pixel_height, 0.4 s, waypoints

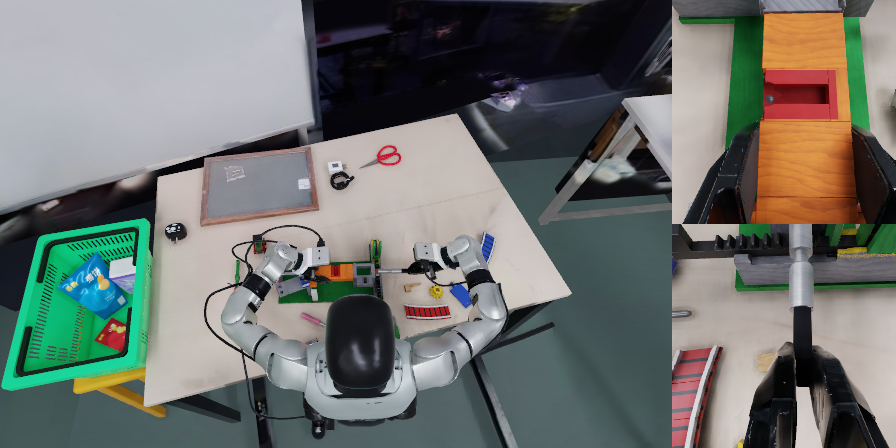R 188 1021 451, -70 72 -3, -1 3 100, 10. L -47 1023 446, 70 71 1, 2 0 -100, 44. Camera 1095, -2 86 51, 100 2 0

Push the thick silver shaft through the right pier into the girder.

R411270074501500500490 L328273072500500500456
